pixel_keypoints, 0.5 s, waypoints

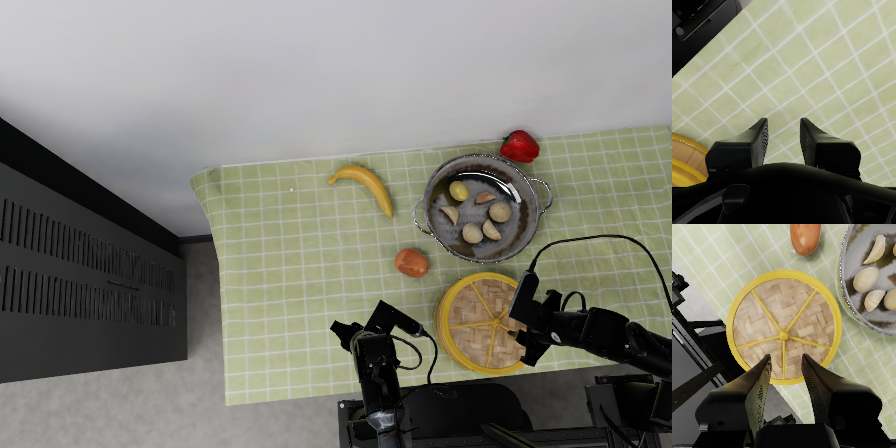R 363 200 868, -17 17 97, 46 -85 23, 36. L 54 241 896, -2 18 98, -85 -52 8, 29. Camera 1058, 0 -26 -97

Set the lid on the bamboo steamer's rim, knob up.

R724656494677672494688629496 L531683500515664500537685500
